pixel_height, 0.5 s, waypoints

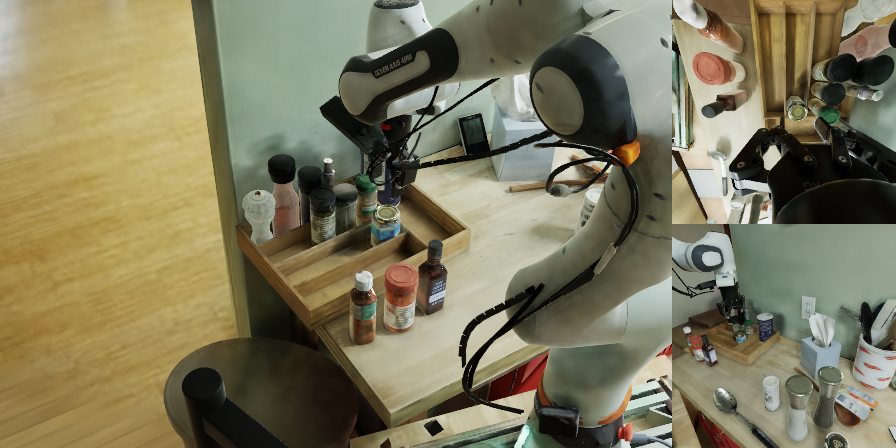R 83 819 1051, 0 100 2, -53 -2 85, 61. Camera 984, 0 66 75, 100 1 0

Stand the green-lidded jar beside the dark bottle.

R367167152498487499499
